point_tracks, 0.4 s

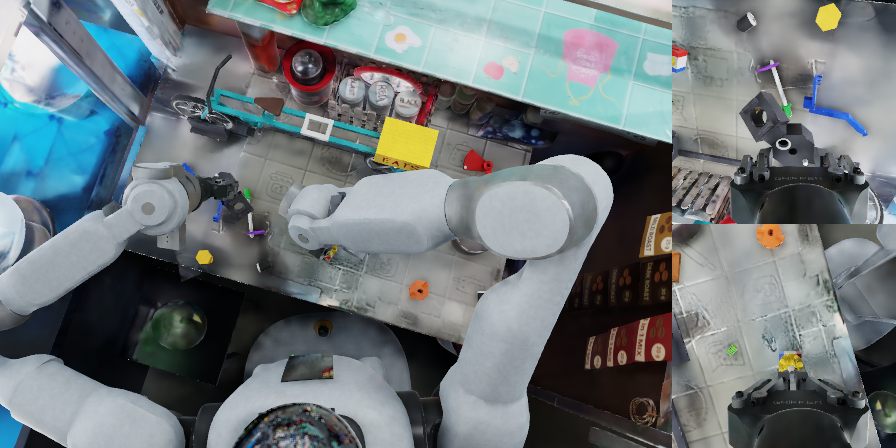R -14 43 1078, 3 20 98, -54 83 -15, 8. L -230 -85 1066, 17 -17 97, -98 -14 15, 51. Camera 1182, 0 -18 -98
0: (326.5, 234.3, 0.960)
1: (333.0, 239.2, 1.080)
2: (325.7, 250.3, 1.076)
10: (199.9, 189.2, 0.949)
11: (208.3, 180.7, 1.071)
12: (241.0, 185.1, 1.060)

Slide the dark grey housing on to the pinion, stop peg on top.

0: (327.3, 235.3, 0.970)
1: (332.7, 241.6, 1.089)
2: (327.5, 249.5, 1.086)
10: (212.3, 197.6, 0.945)
11: (224.5, 187.3, 1.065)
12: (250.3, 194.3, 1.056)
